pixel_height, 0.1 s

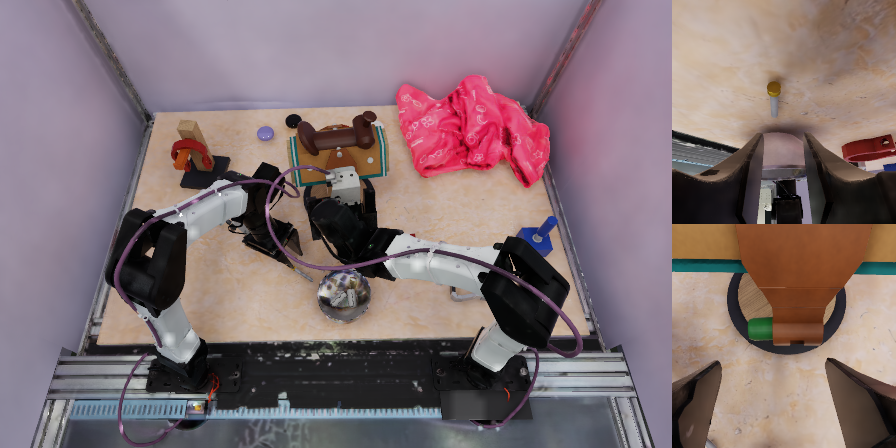R -16 808 479, -15 44 89, 99 1 16, 87. L -129 895 412, 23 97 -11, 52 -3 85, 30. Camera 951, -3 87 49, 100 3 0

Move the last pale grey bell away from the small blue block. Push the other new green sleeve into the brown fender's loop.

R342210148502504500501 L289261055496500501501
